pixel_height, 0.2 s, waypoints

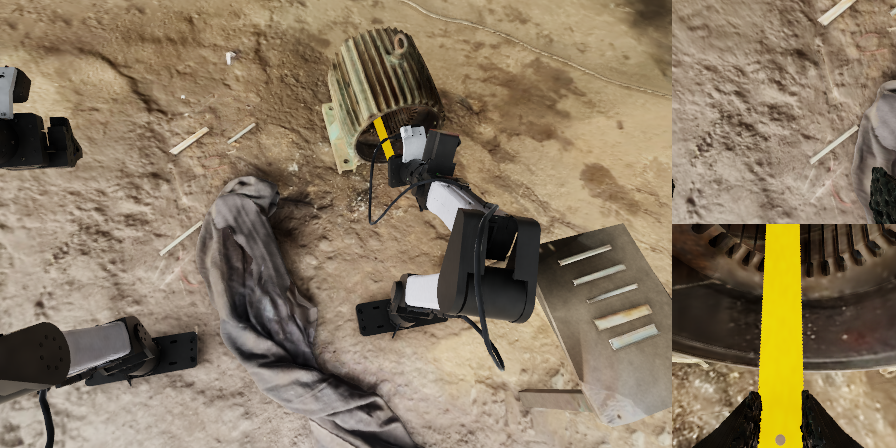R 212 682 495, -21 66 73, 97 2 26, 22. L -391 458 310, -9 89 45, 99 1 17, 94. Camera 778, 9 90 42, 100 -10 0

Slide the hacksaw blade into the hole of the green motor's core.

R395157095507506499478 L041153320
